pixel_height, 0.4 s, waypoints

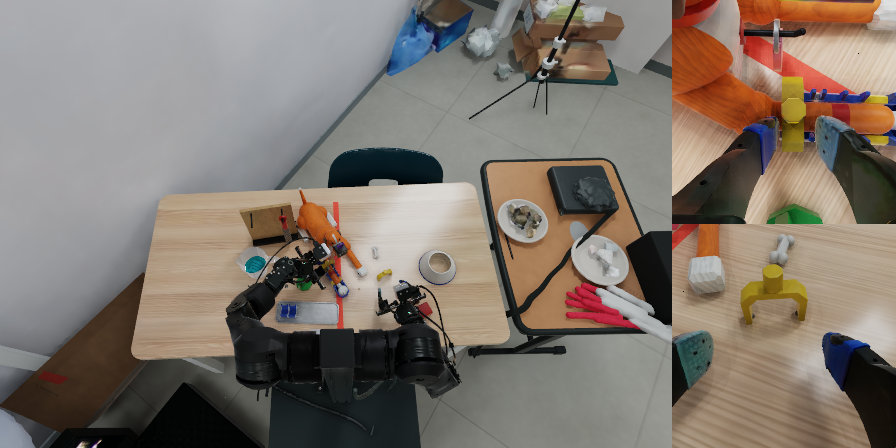R 159 1243 408, -32 39 86, 94 0 35, 69. L -55 1234 476, 55 75 36, 54 0 -84, 23. Camera 1276, -1 89 46, 100 1 0

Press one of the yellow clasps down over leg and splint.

R390286033500500500501 L326264048501499502501
